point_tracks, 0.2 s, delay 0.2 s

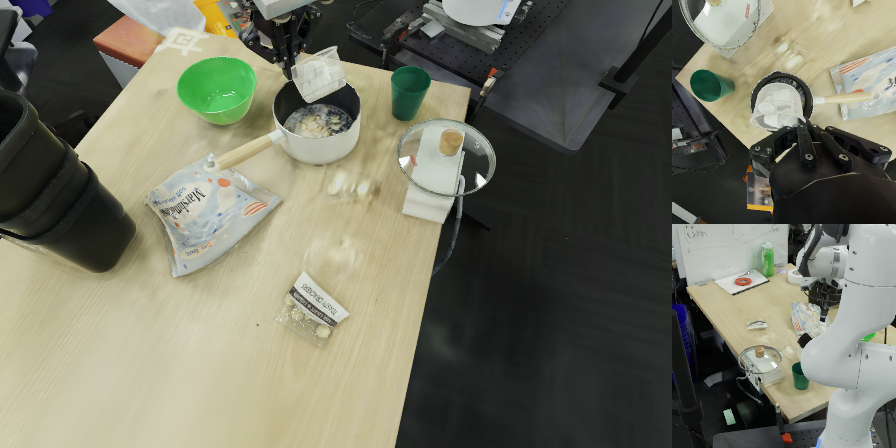R -75 -249 597, 5 51 86, -84 49 -25, 6. Camera 577, -1 -47 -88
0: (275.5, -7.6, 0.494)
1: (296.3, 67.2, 0.600)
2: (282.6, 73.3, 0.594)

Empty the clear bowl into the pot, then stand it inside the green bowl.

0: (276.3, -2.1, 0.506)
1: (295.6, 73.0, 0.609)
2: (285.0, 77.6, 0.603)
